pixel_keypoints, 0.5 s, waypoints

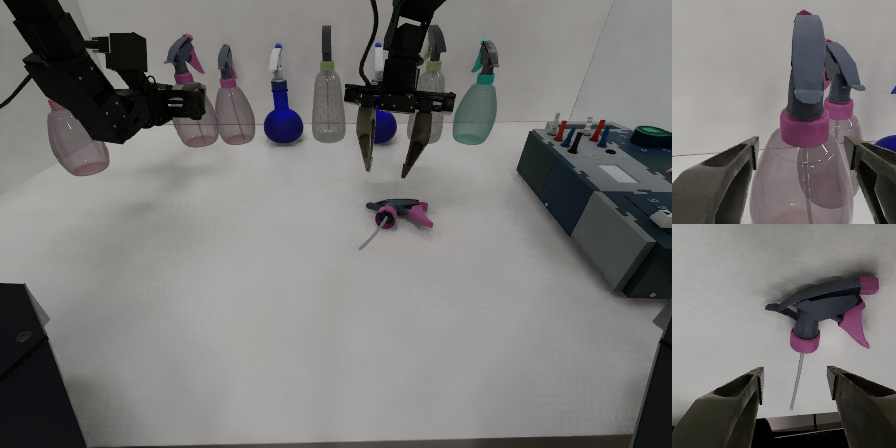R 73 -84 486, -13 97 19, 96 17 -23, 44. L -281 -250 641, 16 -56 81, 99 7 -15, 60. Camera 310, -1 -80 -60

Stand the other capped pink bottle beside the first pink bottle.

R569297512533422504580432501 L315319573353296573334296557
